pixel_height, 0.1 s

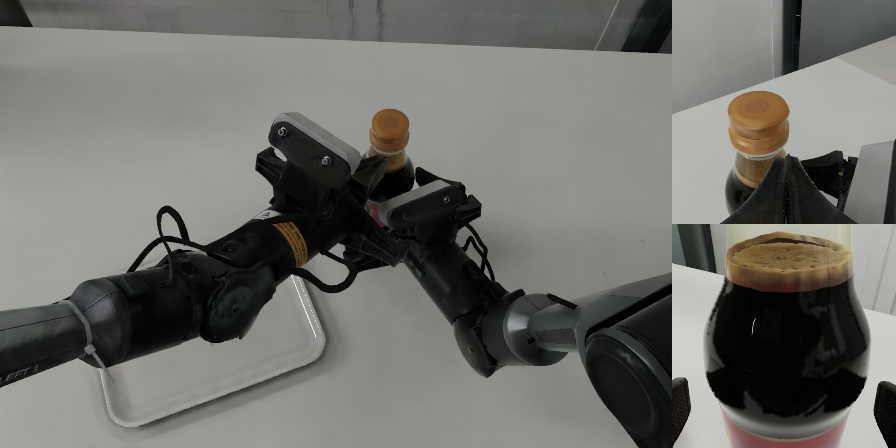R 55 607 407, -43 24 87, 90 0 45, 100. L 36 494 361, 60 29 74, 77 1 -63, 0. Camera 722, 0 85 52, 100 0 0

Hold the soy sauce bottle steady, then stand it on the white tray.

R384195110498500498458 L372170226499500501500
